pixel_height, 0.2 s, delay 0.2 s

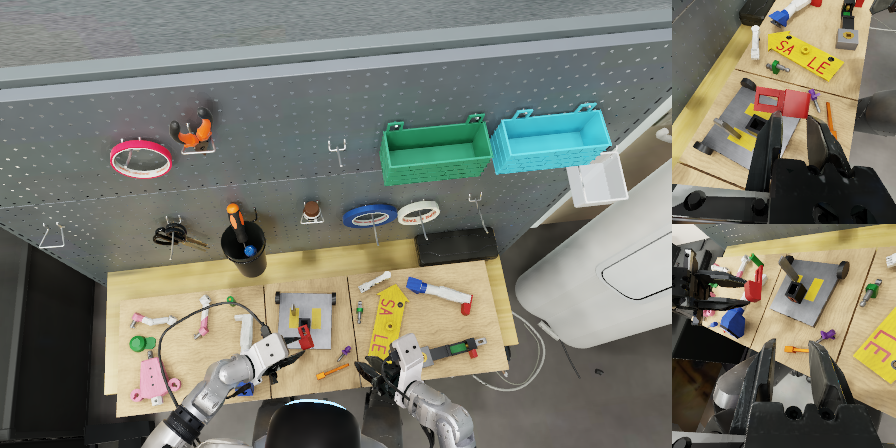R 63 1055 111, -67 55 51, 74 54 40, 26. L -69 1086 147, 76 53 39, 35 18 -92, 22. Camera 1257, 1 93 36, 100 -1 0

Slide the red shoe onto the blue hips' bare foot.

R333363213505482536503 L309359198522483473478
